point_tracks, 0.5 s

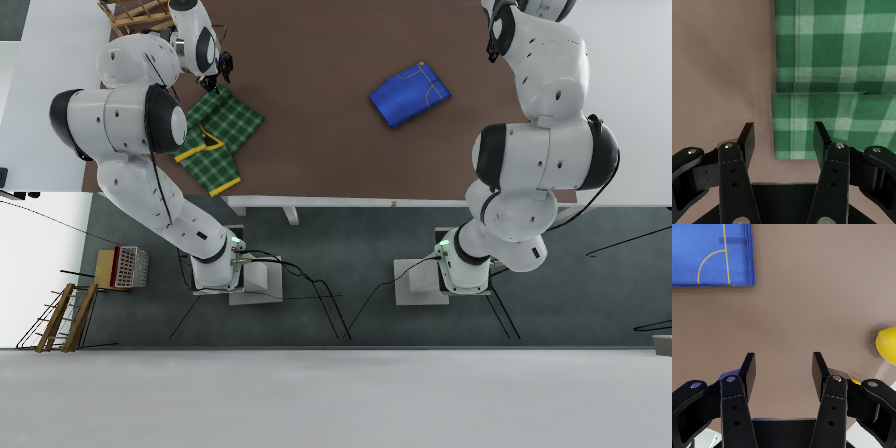R 468 -484 1067, 1 25 97, 86 -49 12, 51. L -382 -463 1248, -2 24 97, -62 76 -20, 51. Camera 1139, 0 -25 -97
0: (519.5, 21.9, 0.951)
1: (489.8, 60.0, 1.063)
2: (509.8, 49.1, 1.071)
10: (210.8, 61.6, 1.131)
11: (214.3, 92.5, 1.241)
12: (228.8, 78.1, 1.255)

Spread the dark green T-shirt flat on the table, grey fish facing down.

0: (518.7, 19.8, 0.949)
1: (488.8, 58.1, 1.060)
2: (508.5, 46.7, 1.070)
10: (212.1, 66.6, 1.159)
11: (216.3, 96.8, 1.268)
12: (230.5, 82.5, 1.282)
